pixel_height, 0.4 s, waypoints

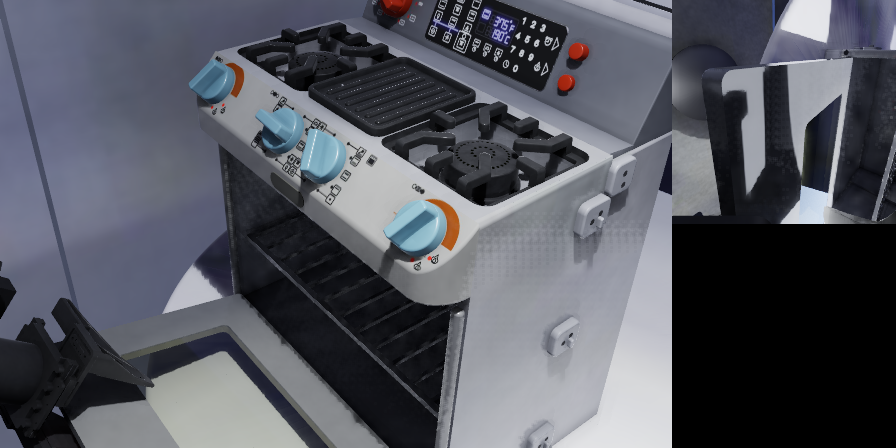R -209 582 492, 60 67 44, 53 -74 41, 74. Camera 670, 0 58 81, 100 0 0

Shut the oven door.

R122412090501500498500
